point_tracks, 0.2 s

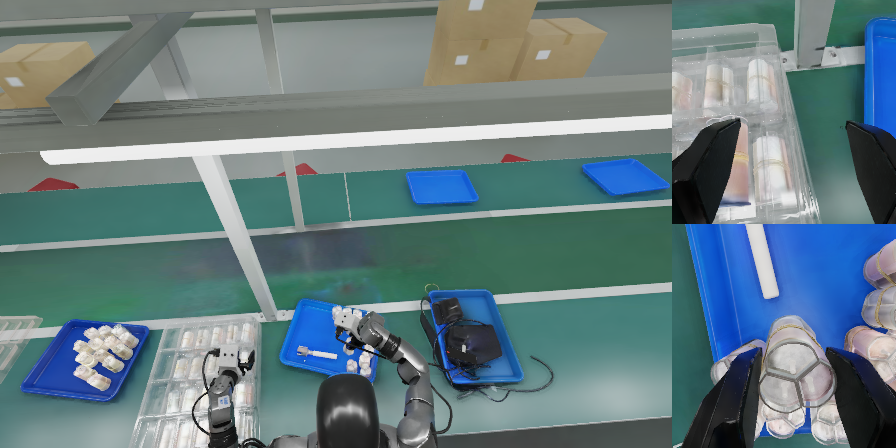R 48 388 999, -37 61 70, 38 -59 71, 35. L -290 399 950, 6 -27 96, 100 3 -6, 60. Camera 1116, -3 -67 -74
0: (366.9, 328.9, 0.915)
1: (347.8, 349.7, 0.980)
2: (353.6, 335.3, 1.019)
10: (227.1, 381.5, 0.834)
11: (255.4, 352.9, 0.948)
12: (230.2, 351.4, 0.952)

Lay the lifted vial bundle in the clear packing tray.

0: (366.1, 321.7, 0.913)
1: (340.1, 342.4, 0.961)
2: (344.1, 333.3, 0.995)
10: (245.7, 381.0, 0.845)
11: (276.5, 350.5, 0.944)
12: (252.4, 343.3, 0.955)
